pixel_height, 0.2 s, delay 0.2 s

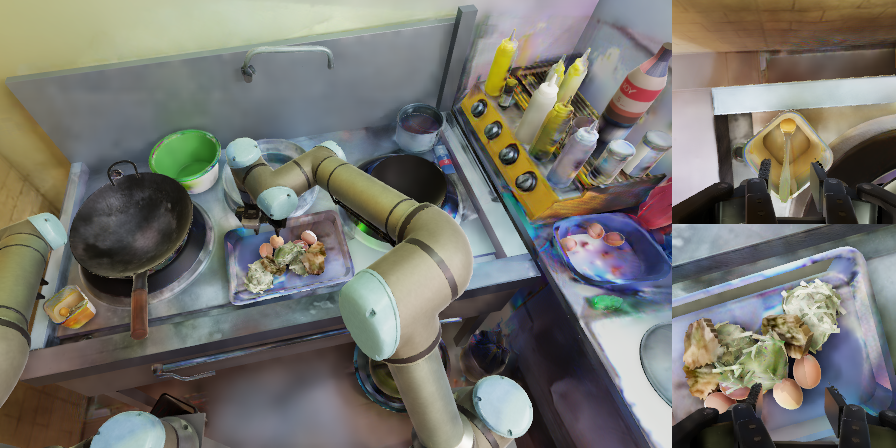R -214 932 616, 0 100 0, -100 0 7, 54. L -775 912 434, 0 100 -1, -12 1 99, 35. Camera 1085, -2 83 56, 100 2 0

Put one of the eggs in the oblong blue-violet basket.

R261235123500499500501 L040289172500500500499
